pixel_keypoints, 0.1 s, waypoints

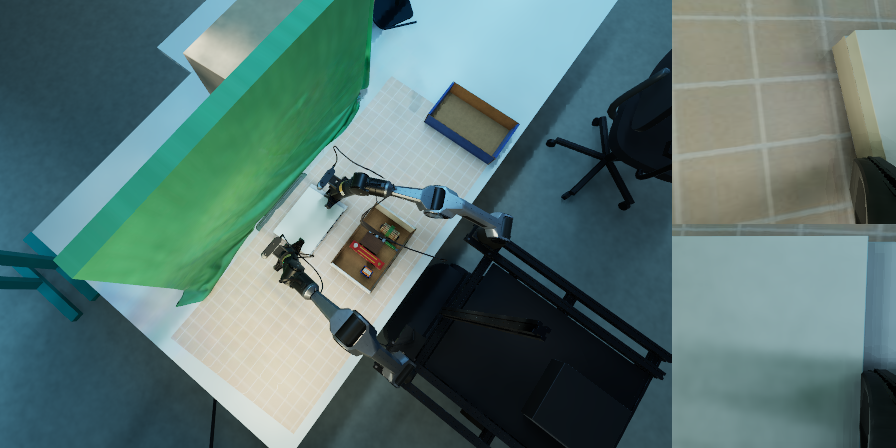R -34 -110 1235, -52 11 85, 48 -79 39, 0. L -183 86 1185, -23 -31 92, 68 -73 -8, 0. Camera 1218, 0 -21 -98

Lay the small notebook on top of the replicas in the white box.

R508448500490460500492454500 L455554510454532510451538510
